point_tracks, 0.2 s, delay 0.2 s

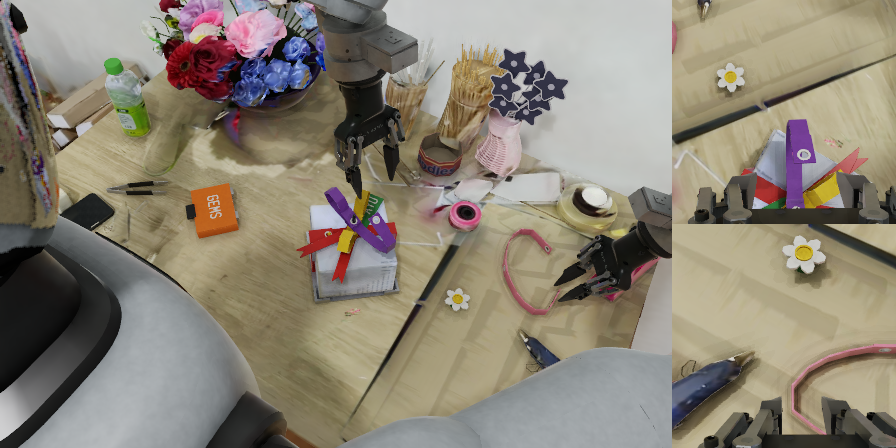R 379 112 869, -44 52 73, 4 -80 60, 28. L 58 -58 757, 16 73 66, -80 49 -35, 58. Camera 848, 0 -59 -81
0: (621.7, 256.8, 0.782)
1: (564.5, 303.3, 0.855)
2: (558.2, 278.5, 0.884)
10: (365.8, 112.8, 0.678)
11: (354.6, 197.1, 0.743)
12: (395.8, 172.6, 0.771)

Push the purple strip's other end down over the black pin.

0: (621.9, 257.0, 0.782)
1: (564.6, 303.6, 0.855)
2: (558.3, 278.5, 0.884)
10: (364.8, 133.8, 0.685)
11: (356.8, 210.5, 0.759)
12: (390.5, 189.7, 0.780)
